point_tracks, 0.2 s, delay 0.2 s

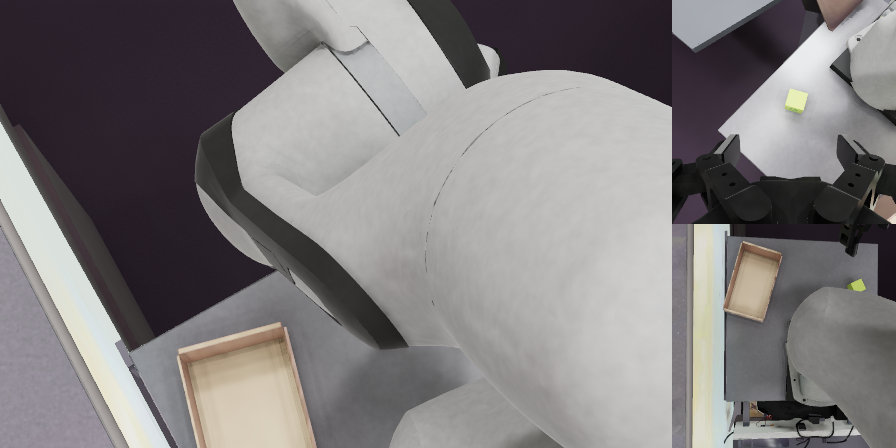R 92 -22 859, 40 44 81, -32 89 -33, 85. Camera 960, 0 -29 -96
0: (396.6, 122.1, 0.762)
1: (464.3, 142.3, 0.877)
2: (428.9, 253.9, 0.842)

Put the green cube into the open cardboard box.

0: (415.9, 159.6, 0.822)
1: (499.9, 189.1, 0.922)
2: (443.2, 287.4, 0.893)
